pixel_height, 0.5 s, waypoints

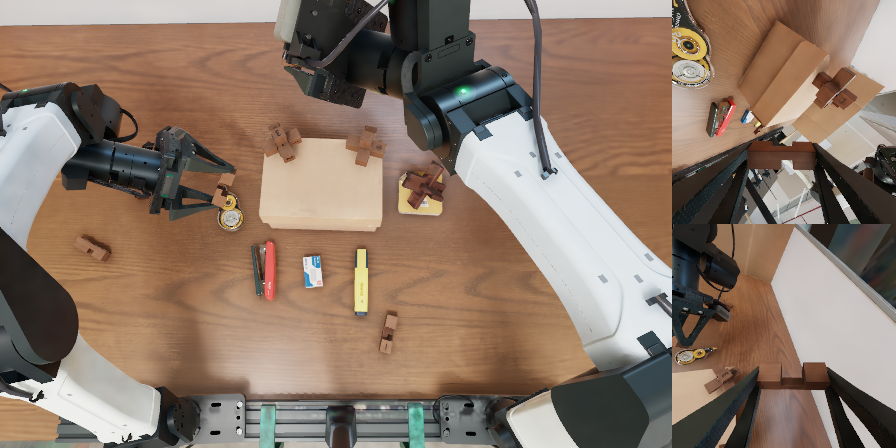R -45 402 326, -76 38 53, 30 -52 80, 61. L -178 555 201, 85 53 -2, 43 -67 61, 61. Camera 705, -1 97 25, 100 1 0

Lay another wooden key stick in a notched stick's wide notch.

R272079285531477499459 L227192161470483489460
